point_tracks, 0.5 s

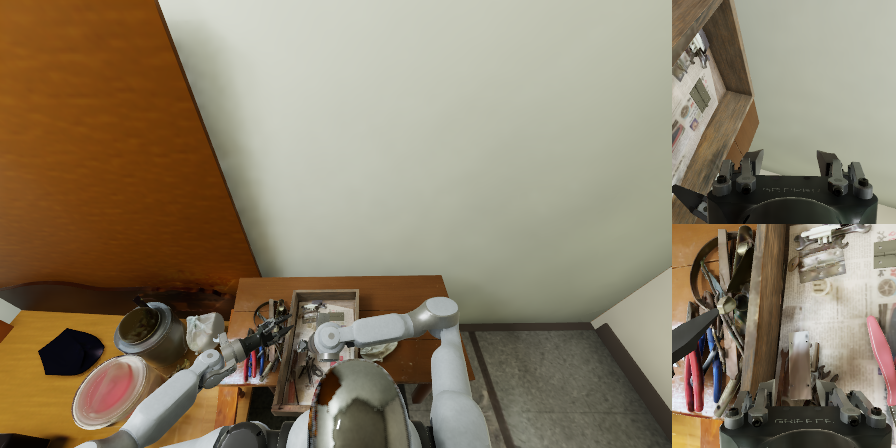R -119 482 1046, -33 48 81, 94 19 27, 43. L -170 361 1011, 80 -32 51, -2 -86 -50, 57. Camera 1208, -2 -70 -71
0: (313.4, 345.7, 0.949)
1: (297.1, 348.8, 1.037)
2: (313.1, 350.0, 1.054)
10: (259.9, 338.6, 0.950)
11: (289.1, 314.0, 0.992)
12: (291.4, 328.1, 1.031)

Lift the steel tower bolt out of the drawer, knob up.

0: (311.9, 348.0, 0.997)
1: (296.4, 350.7, 1.086)
2: (311.7, 351.5, 1.104)
10: (259.9, 338.5, 0.950)
11: (289.1, 314.2, 0.992)
12: (291.3, 327.8, 1.030)
